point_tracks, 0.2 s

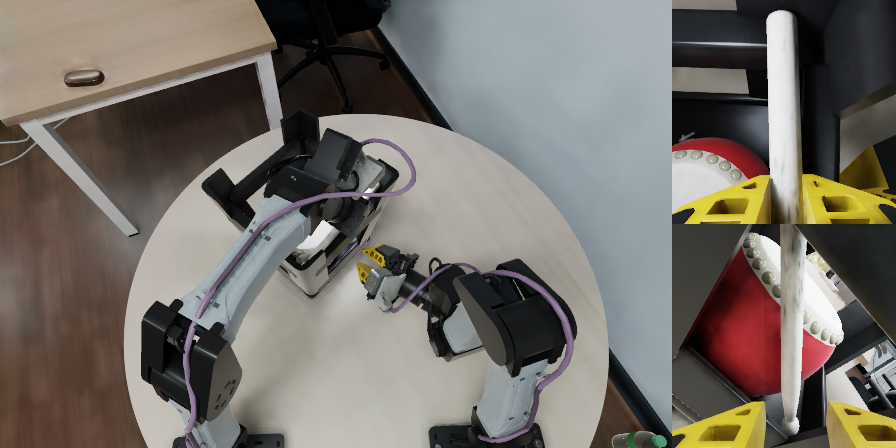R 59 70 859, -82 -45 36, 33 -88 -34, 27. L 30 -24 799, 33 7 94, 79 53 -32, 13. Camera 889, -2 -50 -87
0: (419.5, 290.3, 0.816)
1: (361.4, 269.7, 0.867)
2: (369.9, 249.4, 0.851)
10: (329.7, 203.6, 0.686)
11: (359.6, 215.4, 0.793)
12: (345.3, 206.1, 0.804)

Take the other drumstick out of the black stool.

0: (419.4, 290.3, 0.816)
1: (361.5, 269.4, 0.867)
2: (369.8, 249.6, 0.851)
10: (327.2, 195.7, 0.672)
11: (355.7, 208.0, 0.781)
12: (345.1, 201.2, 0.789)
